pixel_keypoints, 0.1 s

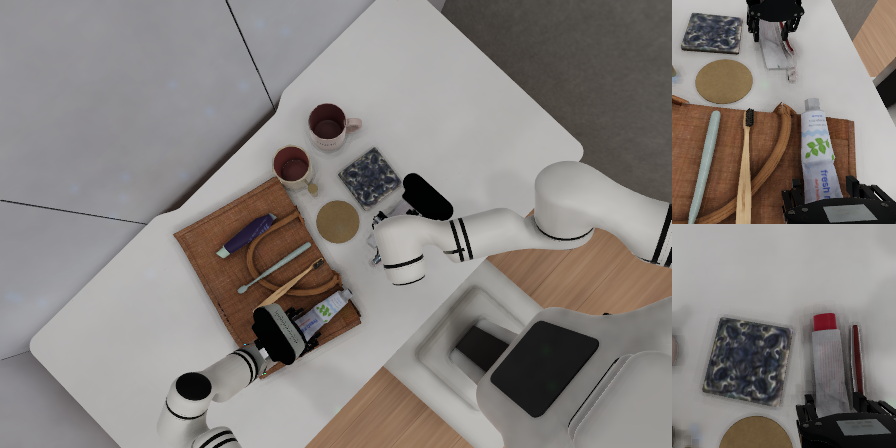R 122 5 879, 9 -11 99, 76 65 0, 50. L -62 210 841, 43 -11 90, 60 77 -19, 56. Camera 916, 0 -7 -100

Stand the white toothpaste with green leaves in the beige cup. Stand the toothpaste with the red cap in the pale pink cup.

R560515516546490514568518514 L443679518484668516465627515
